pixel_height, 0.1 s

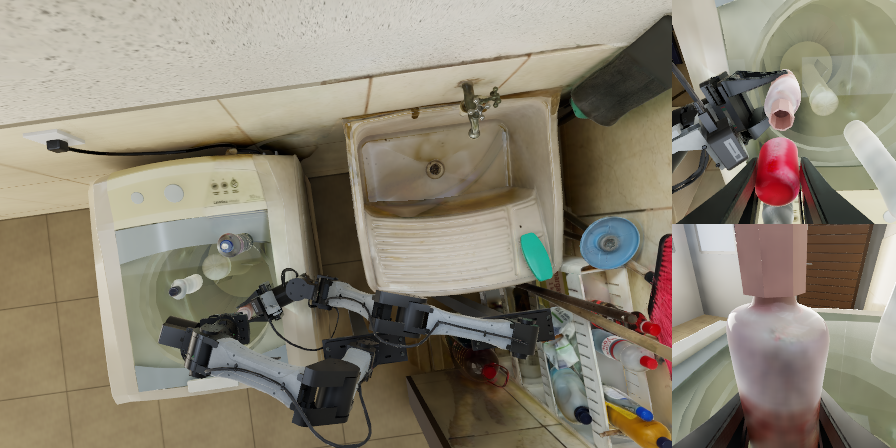R -238 1251 -194, -90 4 -44, -44 -3 90, 41. L -237 1103 -192, 1 100 5, -99 1 -10, 27. Camera 1379, 0 100 4, 100 0 0

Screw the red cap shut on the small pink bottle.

R245313128500500500459 L234323271501499500473
